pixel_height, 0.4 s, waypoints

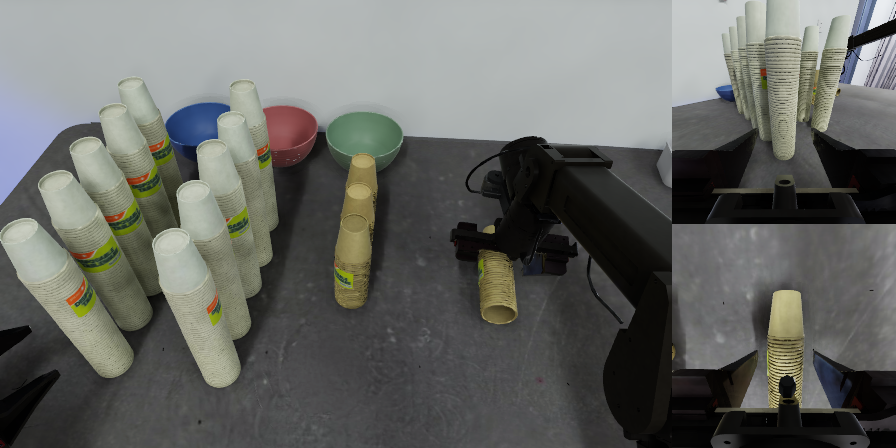R 248 571 444, 1 98 22, 98 3 -18, 76. L -352 505 261, 70 11 71, 71 0 -70, 76. Camera 607, 0 73 68, 100 0 0

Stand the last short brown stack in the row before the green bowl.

R496271025500500500483 L034356102500500500501
